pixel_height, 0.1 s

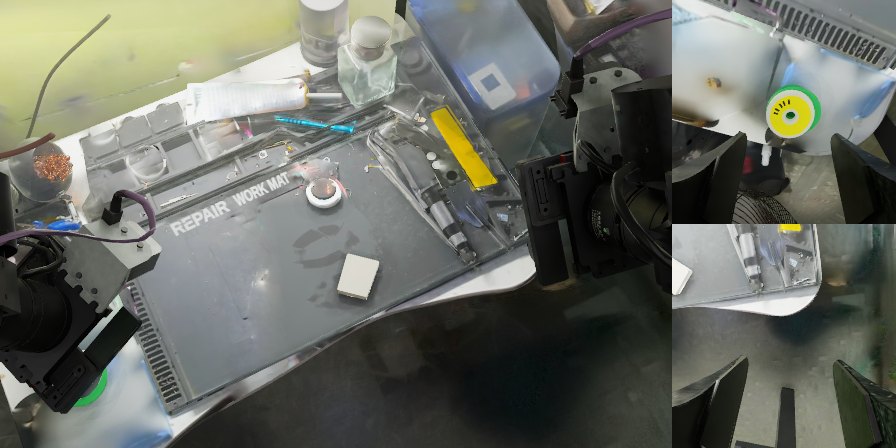R 208 644 266, -16 83 54, 96 0 29, 69. L -253 734 179, 17 97 18, 73 0 -69, 69. Camera 806, 0 92 39, 100 0 0

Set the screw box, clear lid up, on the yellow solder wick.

R533237144500514500499 L055350109499499499501
